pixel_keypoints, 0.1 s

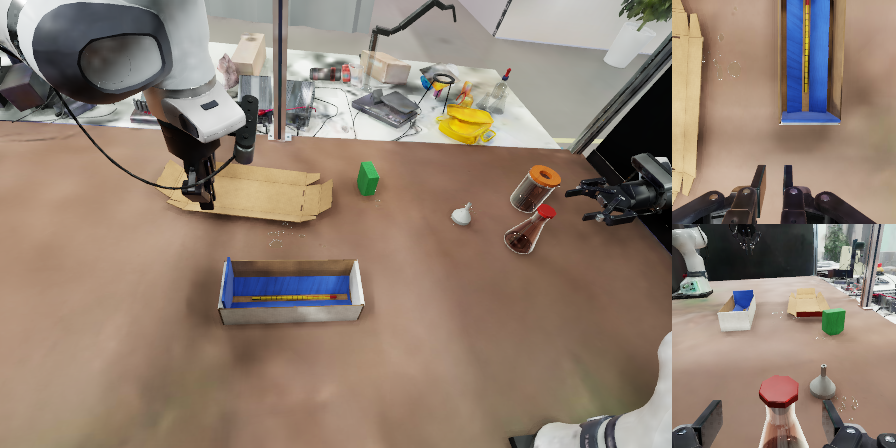R 619 -49 855, -98 16 13, -3 -75 67, 81. L -222 -44 573, -13 64 76, 8 77 -63, 18. Camera 717, 13 -63 -76

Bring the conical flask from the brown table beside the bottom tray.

R773473547738506541718464535 L359377500371476497374449503
